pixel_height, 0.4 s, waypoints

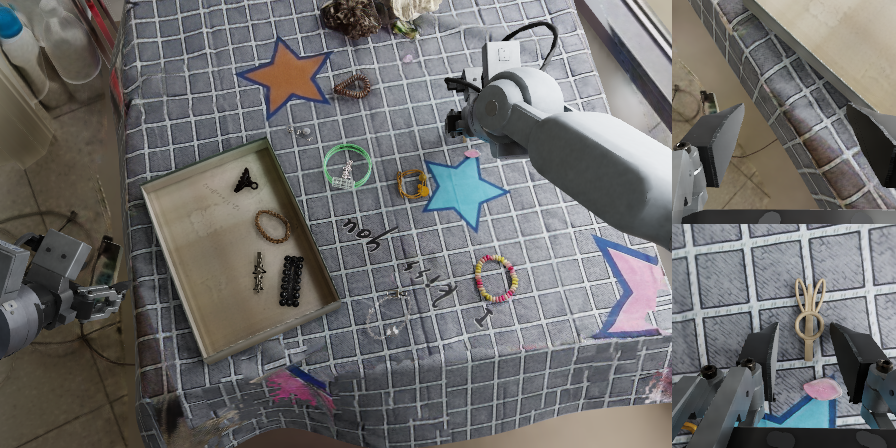R 206 957 529, -4 92 40, 100 2 5, 35. L -307 851 251, 20 85 49, 92 0 -38, 69. Camera 972, 0 93 36, 100 0 0

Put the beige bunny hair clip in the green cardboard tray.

R464130011501501500465 L105275121500500500501
